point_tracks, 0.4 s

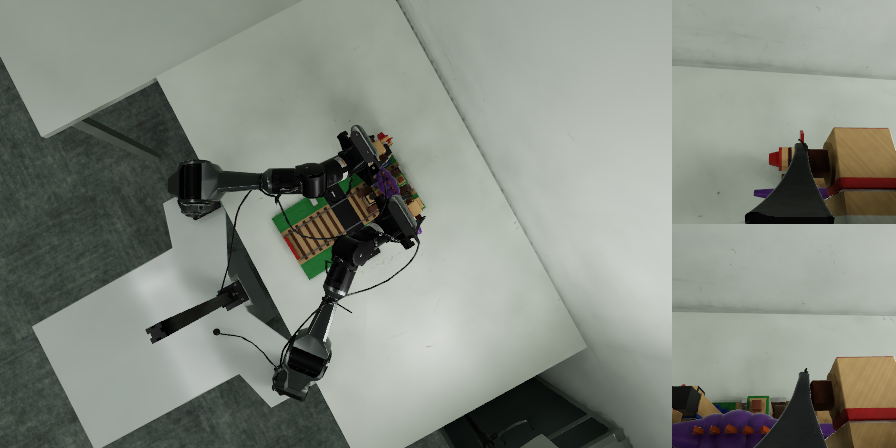R 191 -37 1055, 72 -44 53, 53 85 -2, 57. L 100 -184 1060, 69 -41 60, 53 85 -3, 57. Camera 1331, 0 -4 -100
0: (380.8, 230.9, 0.991)
1: (404.8, 196.0, 1.056)
2: (421.5, 222.5, 1.054)
10: (343.7, 165.6, 0.988)
11: (384.6, 162.9, 1.059)
12: (367.9, 136.8, 1.062)

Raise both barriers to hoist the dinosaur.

0: (384.9, 227.5, 0.992)
1: (413.4, 199.5, 1.055)
2: (421.4, 211.9, 1.054)
10: (348.2, 163.7, 0.990)
11: (384.6, 154.0, 1.060)
12: (376.8, 141.7, 1.061)
